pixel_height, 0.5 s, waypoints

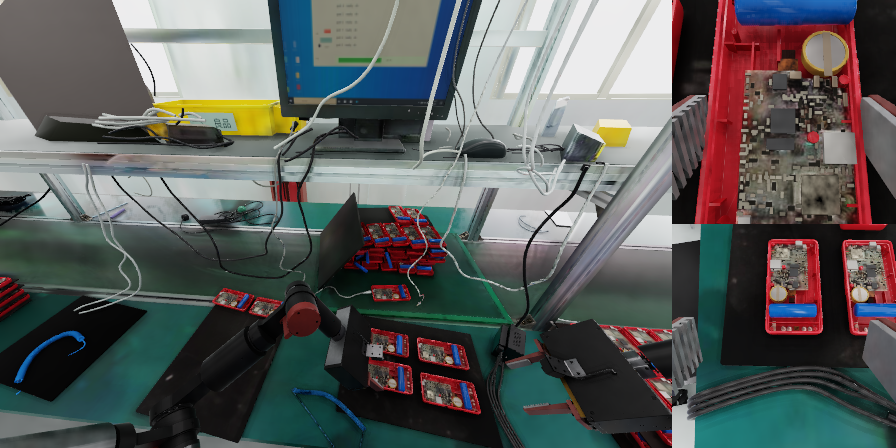R 356 498 196, -63 76 13, 20 -1 98, 70. L 98 593 263, 59 80 -12, -19 0 -98, 60. Base. Camera 629, 0 55 84, 100 0 0

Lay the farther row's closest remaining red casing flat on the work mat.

R524385132 L377374022500500500510 B500500500
